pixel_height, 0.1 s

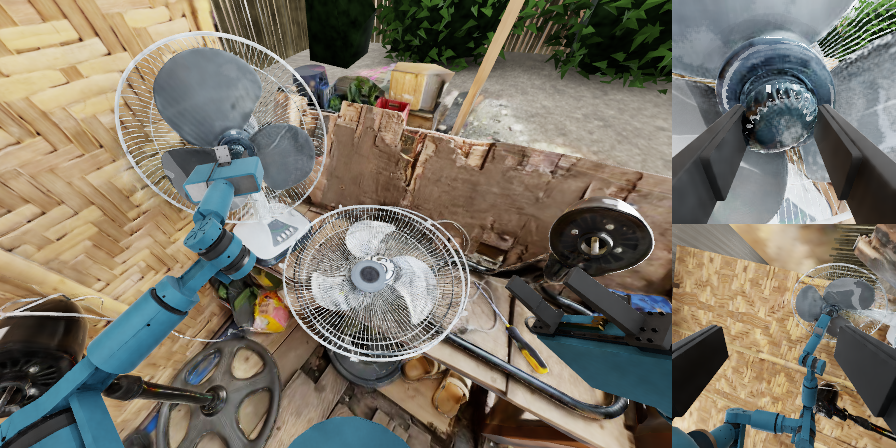R 235 277 124, -67 -36 65, -13 92 37, 71. L -276 313 506, -17 16 97, 98 0 18, 42. Camera 727, -5 76 65, 100 7 0

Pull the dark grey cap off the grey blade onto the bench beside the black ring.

R545286450500500500501 L237160416500500500494
